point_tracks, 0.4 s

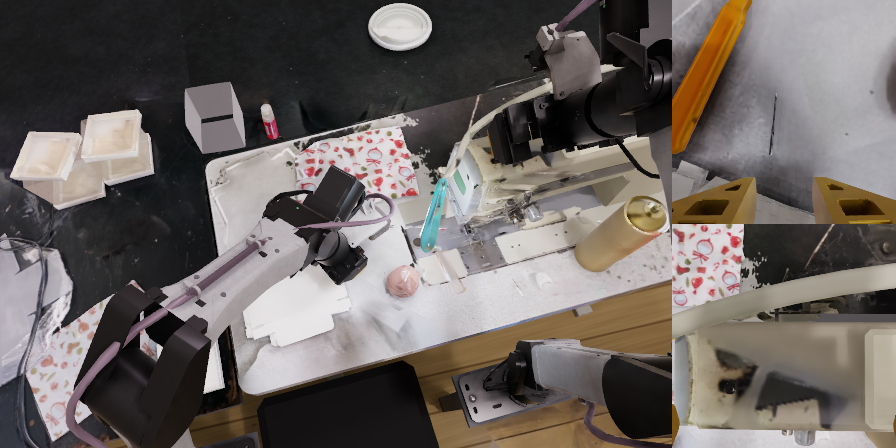R 260 -119 565, -7 -5 100, 97 -26 5, 94. L 20 59 780, 31 24 92, 63 68 -39, 24. Camera 780, -5 -41 -91
0: (603.9, 111.2, 0.446)
1: (498.3, 141.4, 0.562)
2: (582.6, 119.4, 0.568)
10: (324.7, 244.0, 0.670)
11: (355.4, 266.6, 0.772)
12: (339.6, 249.0, 0.789)

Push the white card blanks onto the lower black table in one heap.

0: (603.9, 111.1, 0.445)
1: (498.3, 141.2, 0.562)
2: (582.6, 119.3, 0.568)
10: (327.1, 255.4, 0.631)
11: (353.7, 269.5, 0.742)
12: (319.1, 265.6, 0.750)
